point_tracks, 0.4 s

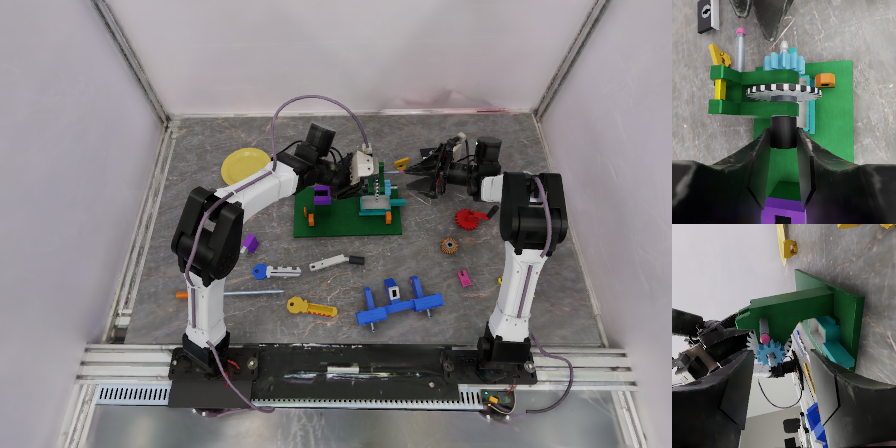R 194 -121 1050, -92 -20 34, 17 59 79, 56. L 61 -90 1016, 83 13 55, 4 96 -28, 24. Camera 962, -3 -48 -88
0: (458.6, 184.7, 1.009)
1: (410.7, 166.7, 1.020)
2: (411.4, 186.8, 1.081)
10: (319.8, 178.6, 0.950)
11: (361.1, 196.0, 1.010)
12: (360.1, 179.6, 1.023)

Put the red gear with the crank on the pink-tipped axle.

0: (468.5, 178.6, 1.005)
1: (419.4, 166.2, 1.049)
2: (428.9, 181.0, 1.107)
10: (319.8, 178.6, 0.950)
11: (361.0, 194.2, 1.012)
12: (360.2, 181.4, 1.021)
